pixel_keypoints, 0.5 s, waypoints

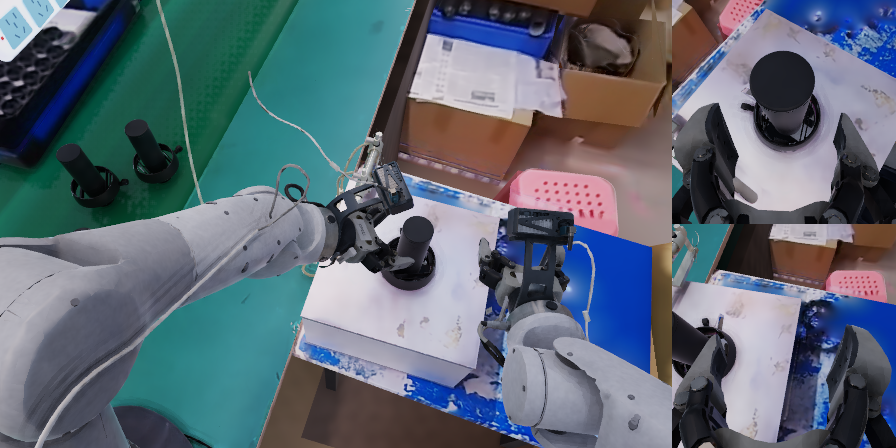R 257 33 669, 12 -56 82, 99 11 -7, 85. L 100 23 728, 80 5 60, 30 82 -48, 84. Camera 911, 0 -50 -87

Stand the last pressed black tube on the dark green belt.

R695621500637528500715540500 L520520528591567524565483526
